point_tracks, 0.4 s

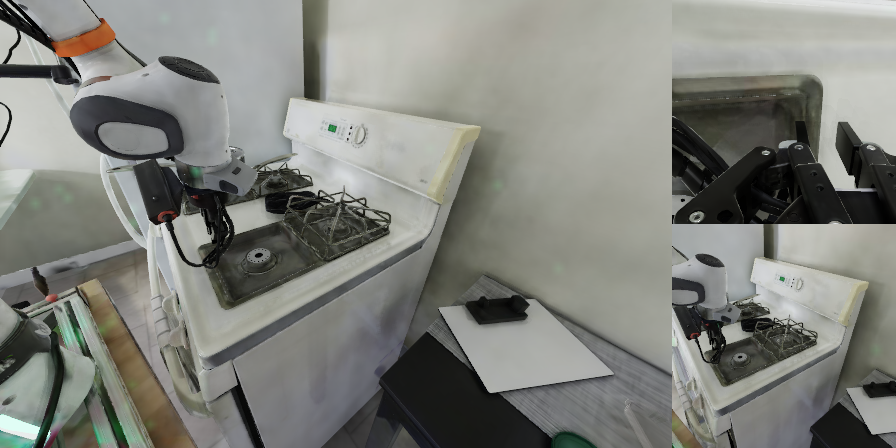R -289 24 546, -27 68 68, -56 -68 46, 27. Camera 353, 5 -85 -53
0: (209.1, 195.3, 0.465)
1: (217.5, 241.3, 0.535)
2: (211.1, 227.2, 0.557)

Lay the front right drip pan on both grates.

0: (210.2, 197.9, 0.469)
1: (218.1, 243.3, 0.539)
2: (211.8, 229.3, 0.561)
